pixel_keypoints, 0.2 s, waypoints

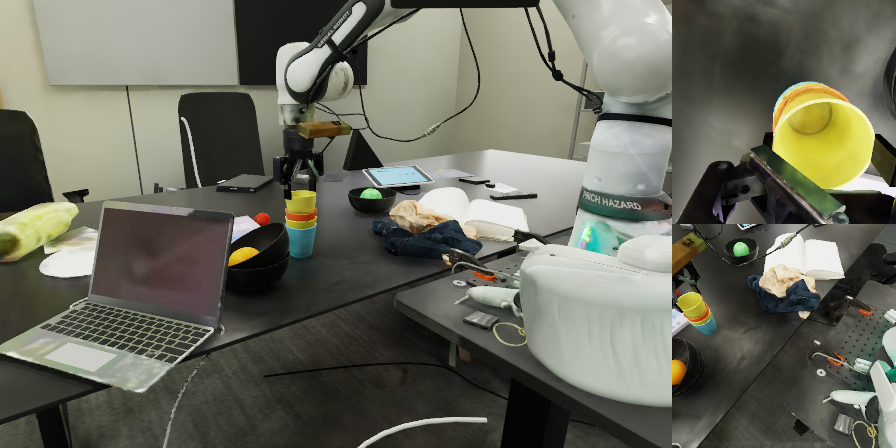R -88 -71 1072, 1 96 28, -69 21 -69, 78. Camera 418, 0 -95 -30

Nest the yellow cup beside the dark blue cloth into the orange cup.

R463393506473462495455467520
